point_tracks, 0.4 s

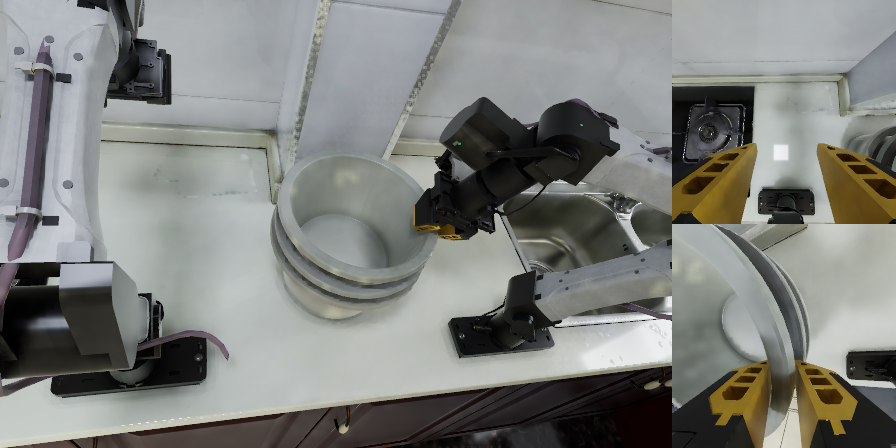R 142 4 693, -49 42 76, 87 33 38, 20. L -263 -168 550, -29 4 96, 96 0 29, 59. Camera 703, 23 -58 -78
0: (485.0, 189.8, 0.601)
1: (417.3, 222.6, 0.685)
2: (437.4, 231.0, 0.700)
10: (103.1, 47.3, 0.436)
11: (157.7, 90.7, 0.562)
12: (87.6, 85.2, 0.539)

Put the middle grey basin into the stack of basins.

0: (483.7, 190.2, 0.602)
1: (408.7, 221.0, 0.681)
2: (445.7, 235.2, 0.707)
10: (101.6, 44.9, 0.432)
11: (157.7, 87.4, 0.558)
12: (86.1, 81.7, 0.535)
